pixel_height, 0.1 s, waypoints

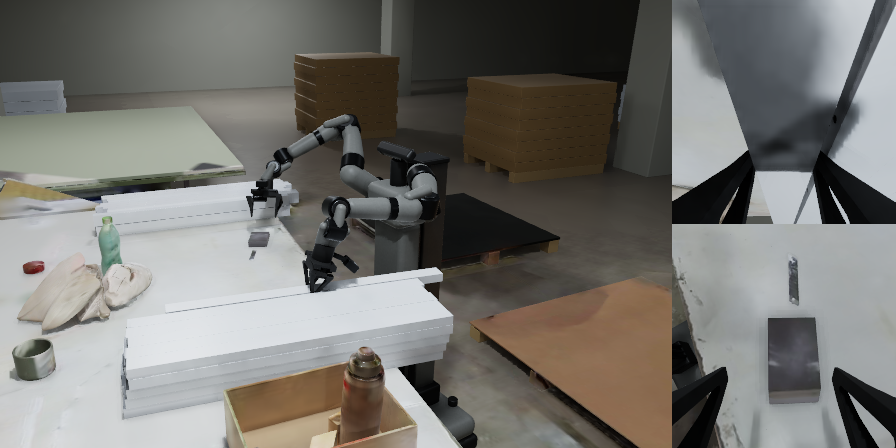R -277 740 2139, -3 79 -62, -100 -1 3, 88. L -66 724 1466, -29 95 -9, 30 0 -95, 46. Base. Camera 848, 0 34 94, 100 0 0

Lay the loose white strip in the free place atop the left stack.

R264214107500500501502 L312289124501500498489
